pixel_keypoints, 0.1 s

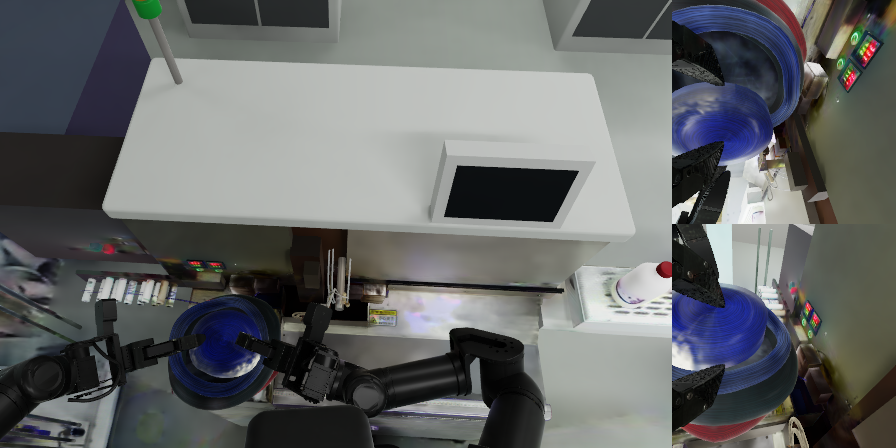R -194 265 1065, -65 -8 76, 67 40 62, 66. L -314 268 1064, 68 -4 73, 68 -33 -65, 65. Camera 1342, -1 -47 -88

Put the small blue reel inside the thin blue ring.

R438695491394666489422677488 L317694496378670493361679492
